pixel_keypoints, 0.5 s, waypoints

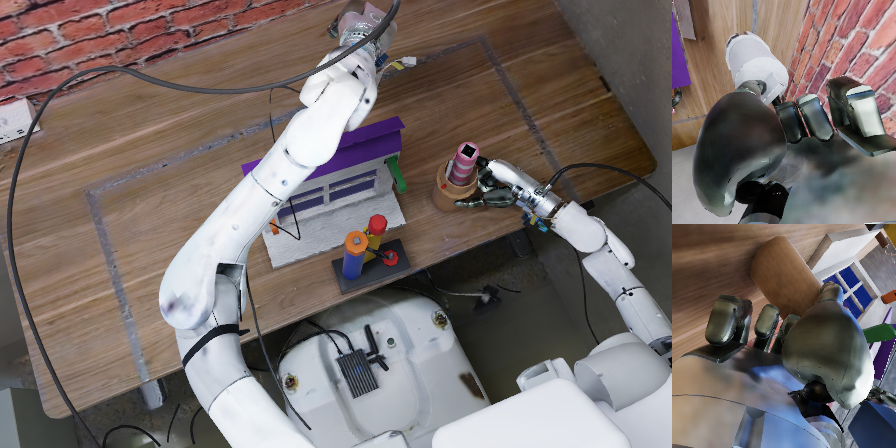R 268 -80 1361, -98 15 13, 11 95 -29, 68, tips 37 -123 244, 36 -209 245, 32 -140 150, 53 -143 142, 67 -149 120. L 50 -287 1064, -8 10 99, 18 -98 12, 9, tips -3 155 233, -4 176 232, 4 149 142, 22 153 132, 41 163 118. Camera 1357, 0 -30 -95

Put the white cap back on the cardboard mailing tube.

R676433500620432495622460505i500500500m500500500 L636244494620290493618305492i500500500m500500500r500500500
